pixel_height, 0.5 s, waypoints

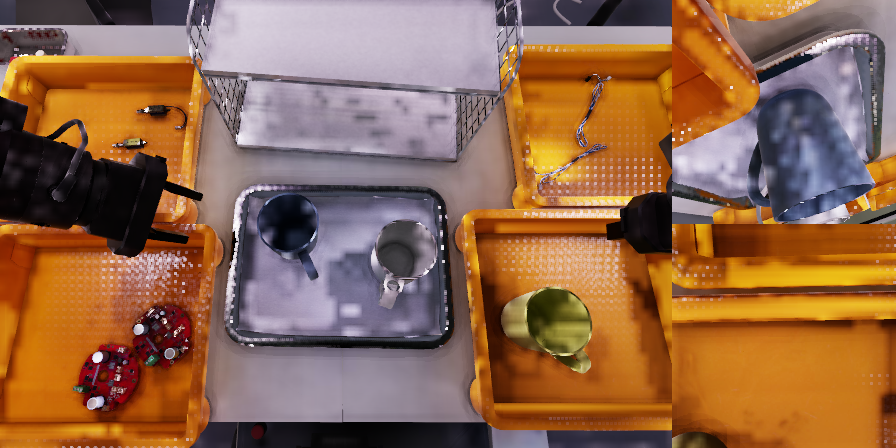R 378 446 121, -2 99 13, 100 2 -3, 45. L -195 464 148, 65 76 1, 32 -28 90, 45. Camera 602, 0 96 28, 100 0 0

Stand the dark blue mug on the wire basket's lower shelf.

L233199154461467469500
